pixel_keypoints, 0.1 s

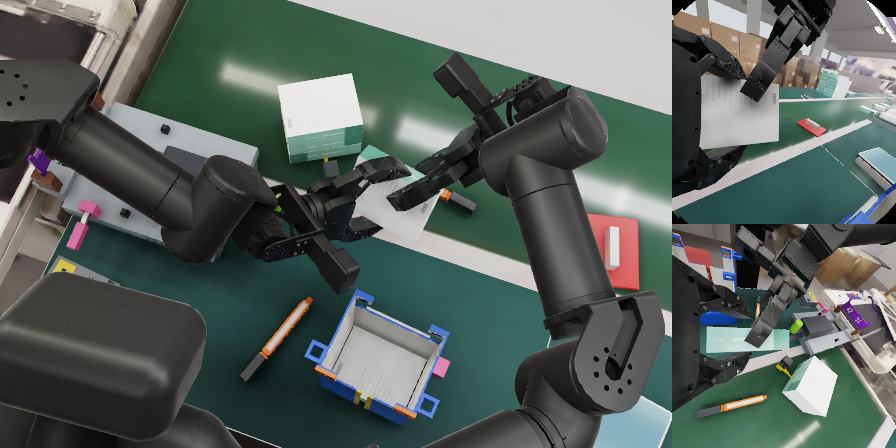R 100 -52 1077, -65 35 67, 45 -54 71, 62. L 97 -46 1107, 83 -20 52, -26 69 68, 98. Camera 1200, 0 -34 -94

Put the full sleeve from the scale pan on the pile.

R642390489567464489589419492 L499477500553492499576413501
